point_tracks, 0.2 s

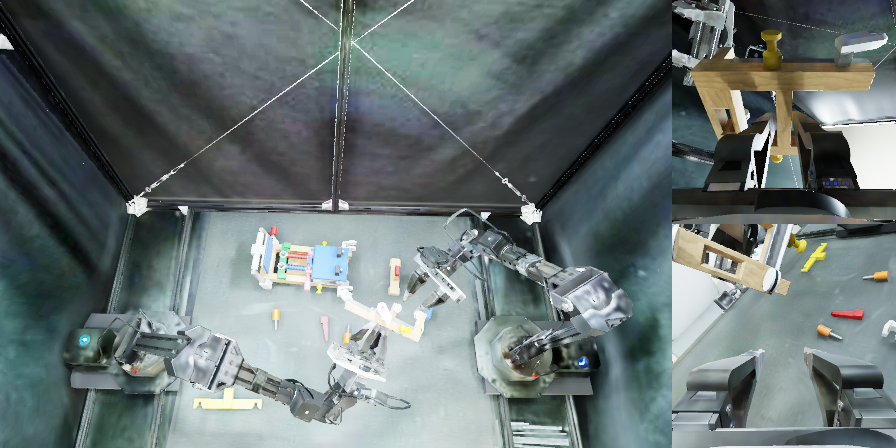R 184 194 1104, -70 71 9, -51 -58 63, 34. L 96 215 983, 54 -84 -5, -74 -45 -50, 14. Camera 1236, 3 -44 -90
0: (448.2, 269.8, 1.094)
1: (419.2, 312.5, 1.087)
2: (405.3, 296.8, 1.121)
10: (350.6, 370.5, 0.989)
11: (375.3, 321.6, 0.975)
12: (386.3, 327.0, 0.992)

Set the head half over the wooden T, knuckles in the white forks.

0: (448.2, 269.8, 1.094)
1: (419.1, 312.4, 1.087)
2: (405.5, 297.0, 1.121)
10: (348.2, 366.0, 1.028)
11: (380.9, 326.8, 1.002)
12: (386.3, 329.5, 1.014)
